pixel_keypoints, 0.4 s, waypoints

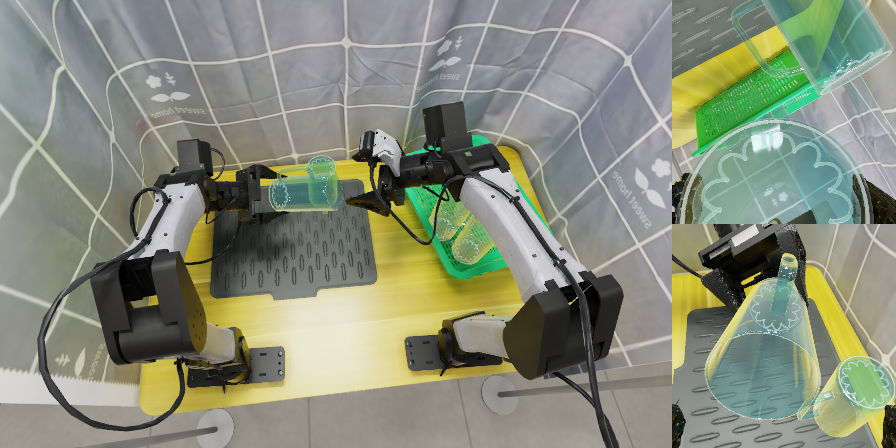R 38 -85 687, -87 7 49, 14 -91 38, 94. L -113 -62 768, 82 -6 57, -5 -100 -4, 71. Camera 839, 0 -45 -89

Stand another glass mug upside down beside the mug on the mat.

R629426471559459515587413530 L374454500429426504419472547
